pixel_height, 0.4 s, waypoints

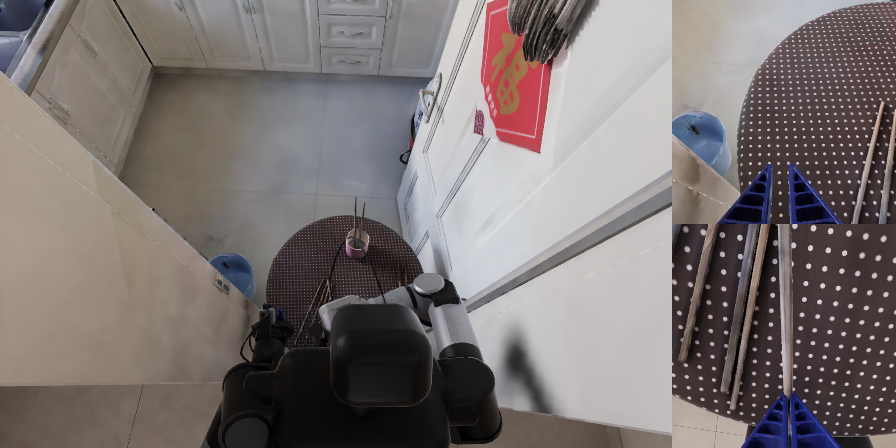R -1 1257 104, 0 100 -2, 99 0 17, 4. L -202 1182 204, -2 57 82, 100 0 2, 13. Camera 1314, -1 92 39, 100 1 0

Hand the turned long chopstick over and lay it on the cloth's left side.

R340332066497452502496 L277310131500500500499
